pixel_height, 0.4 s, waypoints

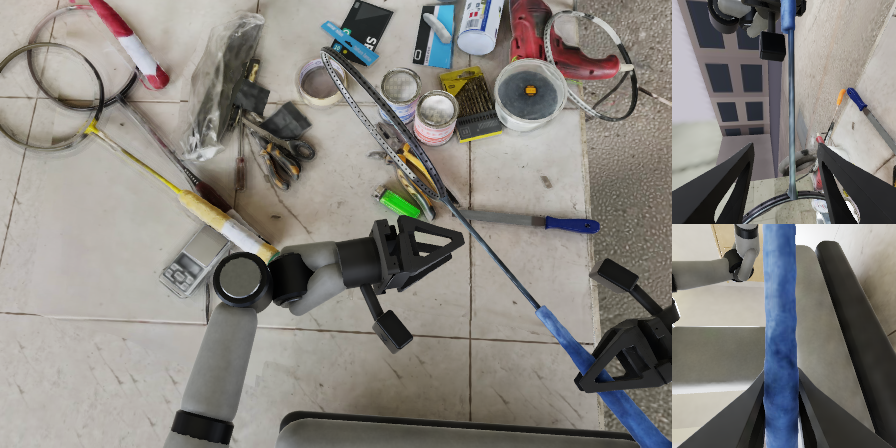R 238 716 17, -87 11 -47, 7 99 10, 22. L 85 698 173, 97 16 19, -15 99 -8, 54. Camera 948, -7 96 28, 100 7 0

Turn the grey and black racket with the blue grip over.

R590382238498500504478 L450246249500500500499
